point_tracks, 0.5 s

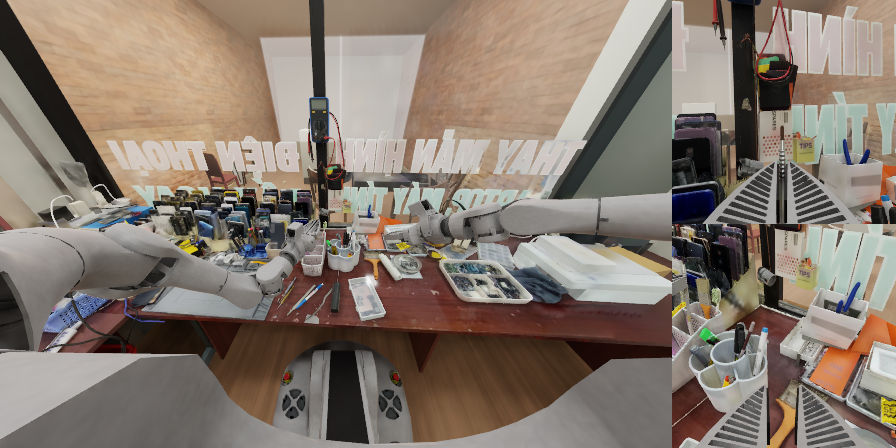R 210 46 739, -42 16 89, 86 -26 45, 26. L -83 -6 824, 34 -51 79, 94 18 -28, 6. Base. Camera 618, 0 -86 -50
0: (413.4, 232.3, 0.632)
1: (385.1, 237.5, 0.729)
2: (393.5, 234.2, 0.749)
10: (304.2, 238.3, 0.730)
11: (319.8, 223.1, 0.821)
12: (314.5, 222.1, 0.828)
base: (0.000, 0.000, 0.000)

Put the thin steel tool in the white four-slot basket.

0: (413.4, 232.3, 0.632)
1: (385.0, 237.5, 0.729)
2: (393.6, 234.1, 0.749)
10: (305.0, 250.0, 0.755)
11: (319.8, 234.1, 0.847)
12: (315.3, 233.1, 0.853)
